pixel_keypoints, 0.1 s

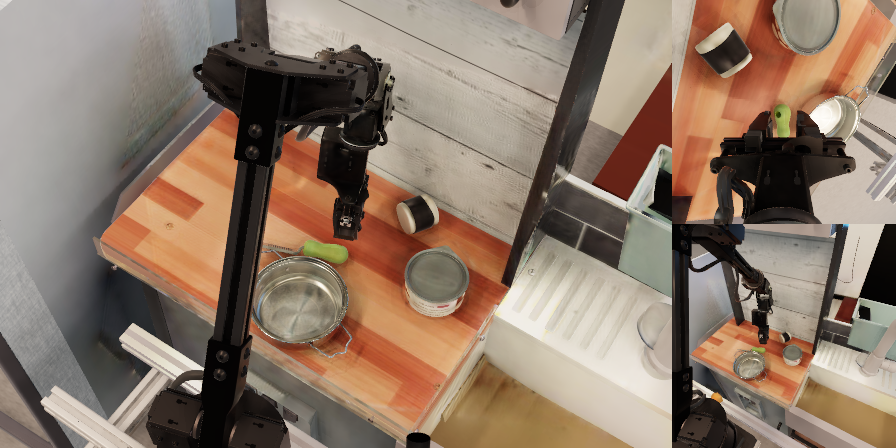R 12 -5 1027, -11 80 59, -14 58 -81, 25. Camera 903, 0 -56 -83

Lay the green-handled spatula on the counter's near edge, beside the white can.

R523351509511481511505523508
